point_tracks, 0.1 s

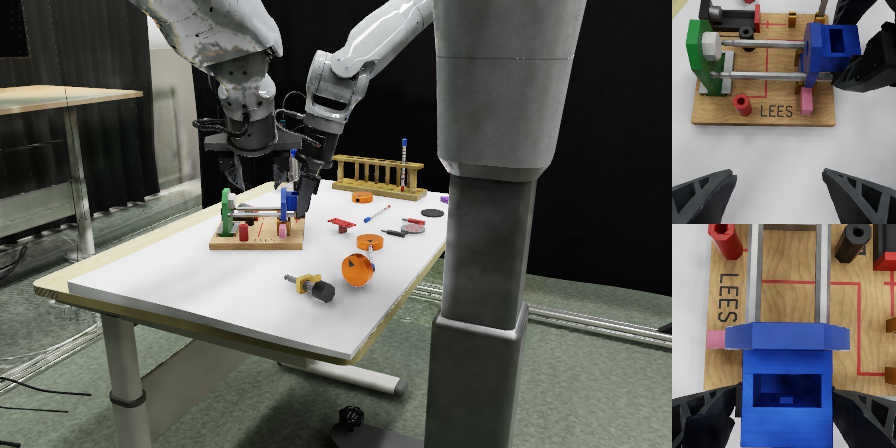R -64 -33 1095, -28 91 30, -3 -32 95, 54. L -130 -65 946, -1 66 75, 100 -2 3, 49. Camera 389, 0 -95 -32
0: (320.1, 147.8, 1.060)
1: (302.7, 212.4, 1.060)
2: (303.7, 201.5, 1.130)
10: (251.1, 128.6, 0.856)
11: (279.3, 184.9, 0.947)
12: (237.9, 185.7, 0.945)

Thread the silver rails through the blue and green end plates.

0: (318.4, 147.8, 1.060)
1: (301.3, 209.2, 1.080)
2: (301.9, 204.4, 1.111)
10: (251.1, 128.6, 0.856)
11: (279.5, 184.9, 0.947)
12: (237.6, 185.7, 0.945)
